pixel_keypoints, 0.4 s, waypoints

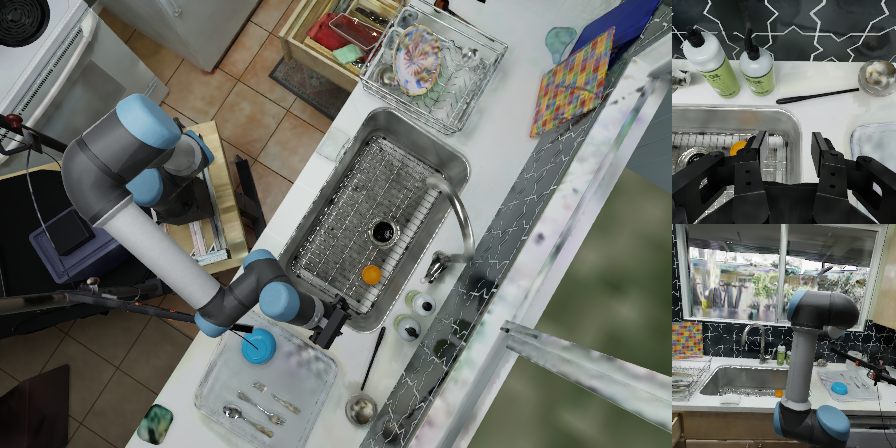R 14 264 1033, 48 37 80, -53 84 -8, 38. Camera 1576, 0 -9 -100

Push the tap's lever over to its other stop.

R523566580554576556542606556
